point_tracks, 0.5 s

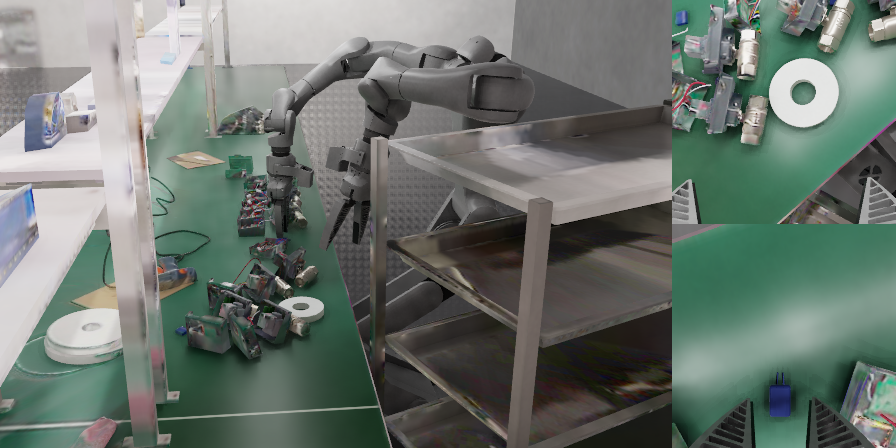R -163 20 2224, -1 94 35, -20 34 -92, 41. L 11 41 1652, -29 91 28, 57 -7 82, 119. Camera 815, 0 -94 -34
0: (281.8, 192.8, 2.183)
1: (285.0, 227.1, 2.252)
2: (279.6, 233.9, 2.196)
10: (356.8, 193.2, 1.618)
11: (357.5, 239.5, 1.709)
12: (323.0, 245.4, 1.595)

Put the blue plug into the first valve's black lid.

0: (282.7, 195.8, 2.187)
1: (285.9, 229.9, 2.256)
2: (280.6, 236.8, 2.201)
